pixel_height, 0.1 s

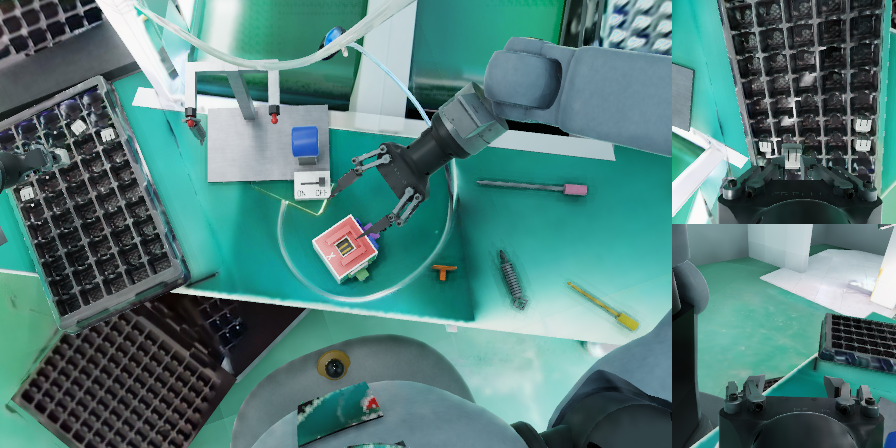R 15 950 188, -72 51 -47, -57 -5 82, 64. L -416 1004 282, 11 92 37, -93 23 -28, 17. Camera 1129, 0 98 18, 100 0 0

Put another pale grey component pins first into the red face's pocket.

R343207201499501507475 L062163135505499493485
